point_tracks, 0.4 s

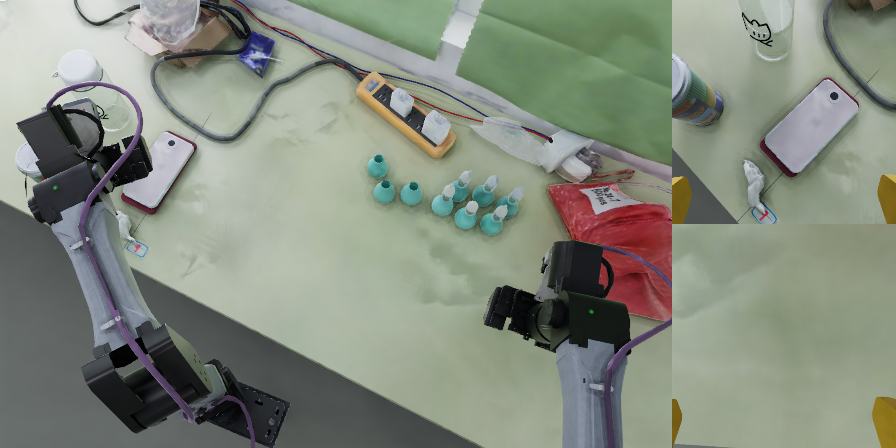R 302 155 900, 6 18 98, 93 34 -12, 92. L -367 -102 912, -19 -30 94, 95 -30 10, 92. Camera 1049, 0 -33 -94
0: (554.1, 322.4, 0.782)
1: (495.2, 310.8, 0.907)
2: (565.4, 336.6, 0.893)
10: (87.6, 175.6, 0.800)
11: (138.3, 149.0, 0.918)
12: (68.1, 169.1, 0.906)

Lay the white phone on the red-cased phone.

done
